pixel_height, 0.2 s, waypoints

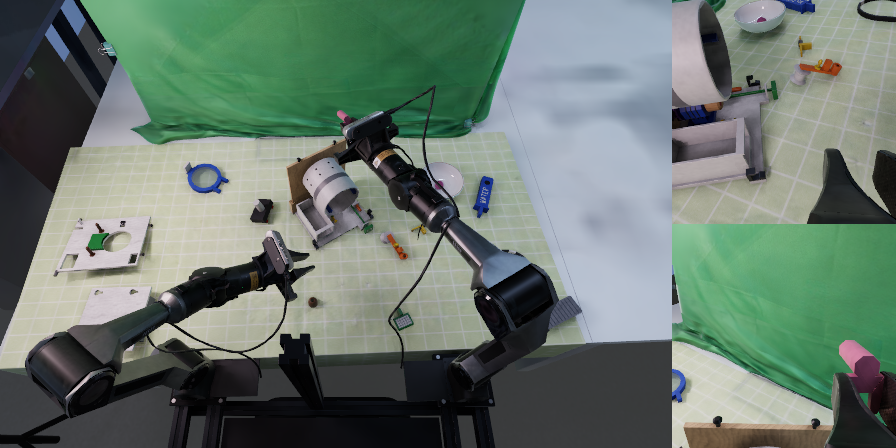R 32 617 588, -47 19 86, 86 -9 50, 19. L -64 791 346, 76 49 42, 42 13 -90, 23. Camera 934, 0 87 49, 100 0 0

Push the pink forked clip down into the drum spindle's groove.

R340118333520493503486 L306263143500500500499
